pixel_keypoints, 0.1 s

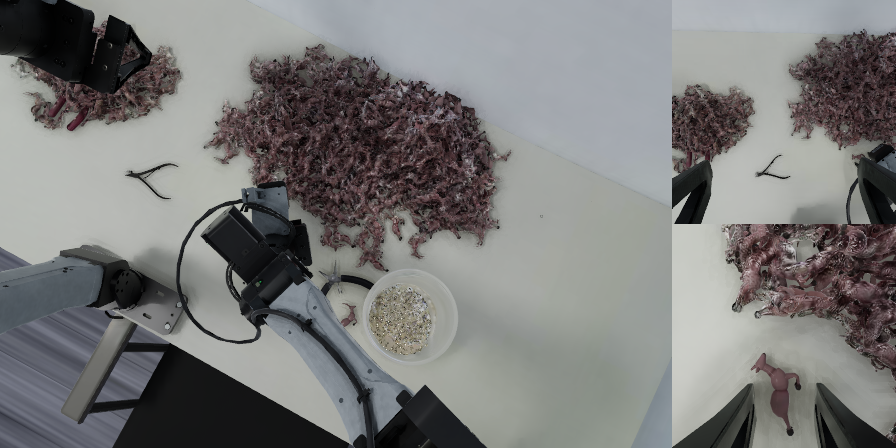R -95 12 743, -6 -31 95, 99 -15 1, 40. L -250 -199 473, 23 -27 94, 89 45 -8, 98. Camera 753, 0 -15 -99

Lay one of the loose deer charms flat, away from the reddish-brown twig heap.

R438553500425515500463507500 L160193500
